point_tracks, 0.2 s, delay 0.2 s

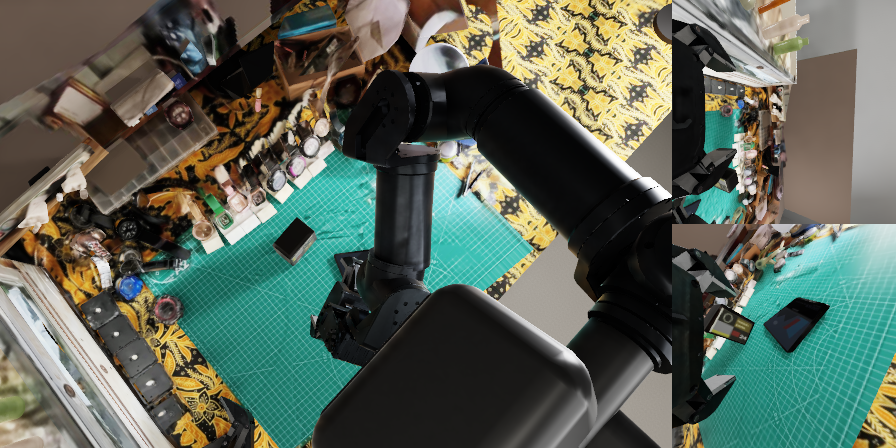R -9 109 954, -23 -30 93, -46 87 17, 107. L -203 256 736, -56 -71 43, 81 -58 11, 107. Camera 1048, 0 -20 -98
0: (347.7, 318.4, 0.843)
1: (347.4, 255.2, 0.944)
2: (314.1, 317.6, 0.965)
10: (226.4, 497.9, 0.685)
11: (223.3, 386.4, 0.743)
12: (143.8, 444.3, 0.730)

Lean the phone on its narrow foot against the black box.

0: (335.6, 320.1, 0.841)
1: (341.4, 258.4, 0.944)
2: (323.2, 325.0, 0.971)
